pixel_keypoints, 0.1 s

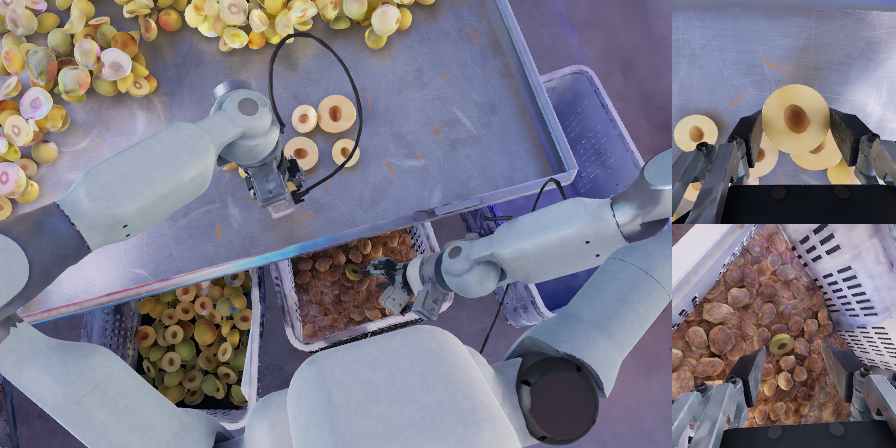R 73 119 1177, -54 14 83, -72 -58 -37, 53. L -97 -57 1014, 9 24 97, -93 36 0, 54. Camera 1438, 0 -27 -96

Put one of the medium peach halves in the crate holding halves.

R569578498546597499521567497 L436420497433462498467443497
